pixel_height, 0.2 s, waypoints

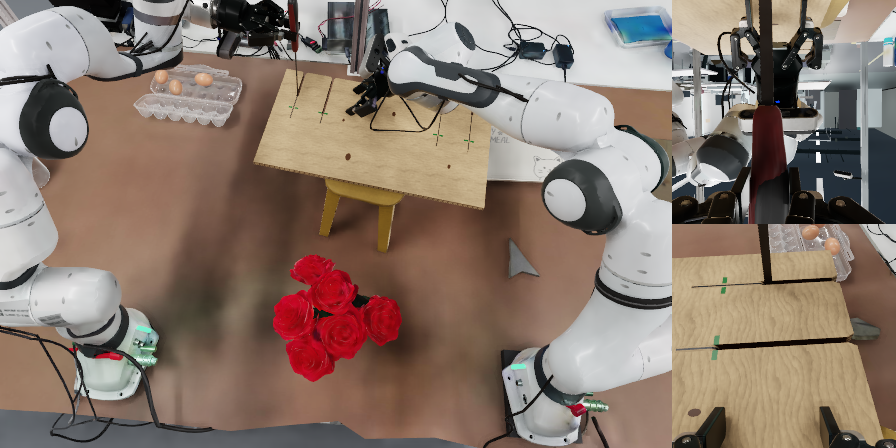R 61 939 823, -62 76 17, 26 0 96, 71. L -87 744 857, 97 13 -21, 22 -1 98, 30. Camera 1196, 2 90 44, 100 -2 0

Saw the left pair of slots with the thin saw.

R353104243500499500499 L292044411493500502471
